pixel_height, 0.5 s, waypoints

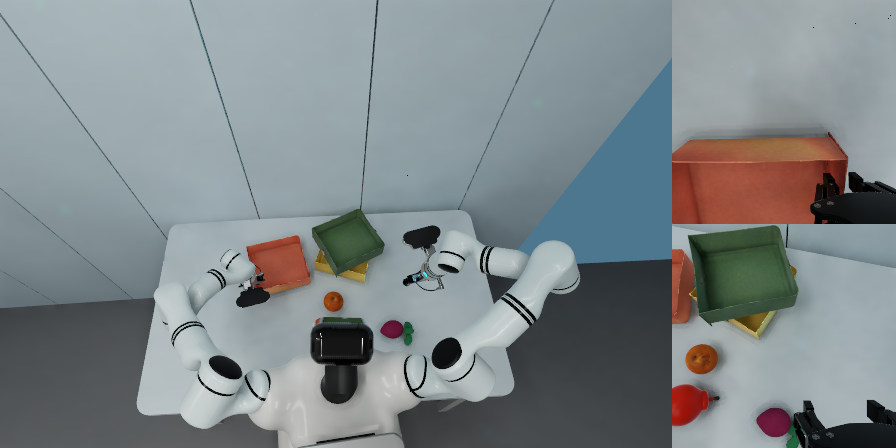R 238 1119 488, -6 97 23, 97 0 25, 62. L -296 1306 558, -7 97 24, -96 0 -28, 22. Camera 1371, -1 85 52, 100 1 0

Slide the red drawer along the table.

R418280252 L255285052500500500497
